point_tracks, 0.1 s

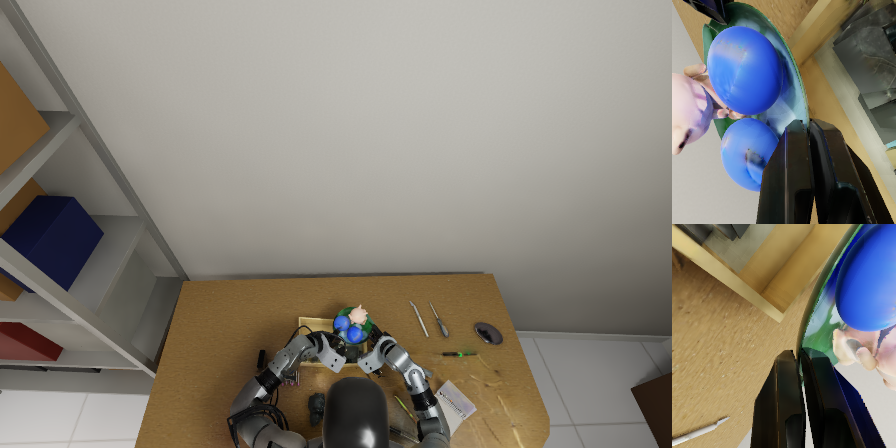R 112 342 1031, -31 -3 95, -59 -78 -22, 2. L 9 353 1021, 60 16 79, -50 84 21, 3. Camera 1123, 1 -65 -76
0: (390.2, 350.2, 0.917)
1: (374.3, 337.7, 1.034)
2: (370.2, 332.6, 1.029)
10: (313.5, 344.6, 0.927)
11: (337.2, 342.5, 1.024)
12: (340.9, 336.8, 1.019)

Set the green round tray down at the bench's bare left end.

0: (390.3, 350.3, 0.917)
1: (374.2, 337.5, 1.034)
2: (370.5, 332.9, 1.029)
10: (313.6, 345.0, 0.928)
11: (337.5, 342.7, 1.024)
12: (340.8, 337.6, 1.020)
